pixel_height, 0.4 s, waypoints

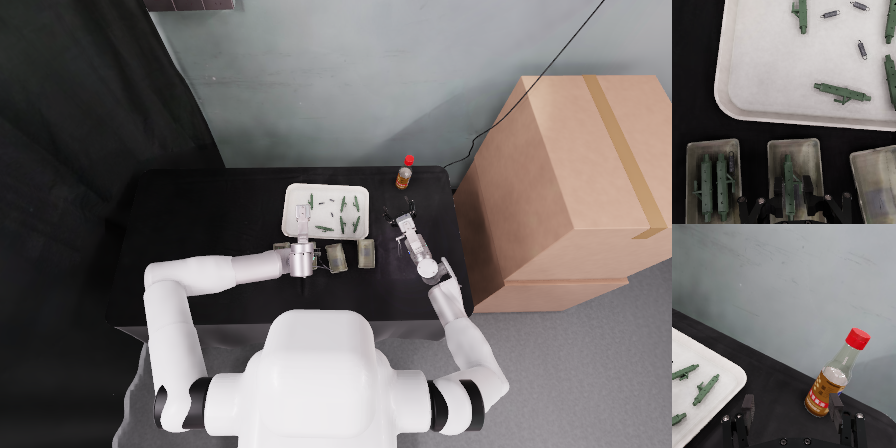R 218 1067 601, -30 10 95, 88 -35 31, 71. L -83 1134 461, -3 89 46, 100 0 7, 19. Camera 1184, 1 90 45, 100 -1 0

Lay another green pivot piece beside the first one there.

L310208054512503500502
